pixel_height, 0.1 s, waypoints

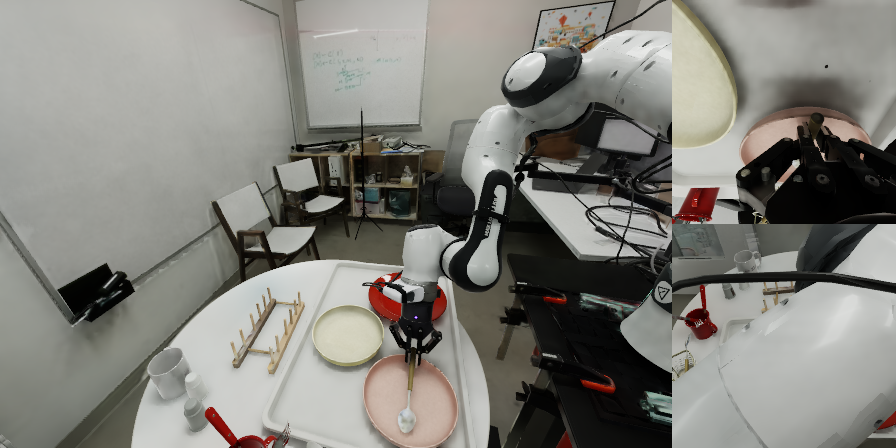R 147 625 455, -12 92 -37, 95 0 -32, 14. Camera 670, -3 44 90, 100 7 0

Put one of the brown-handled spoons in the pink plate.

R412361045500500500516
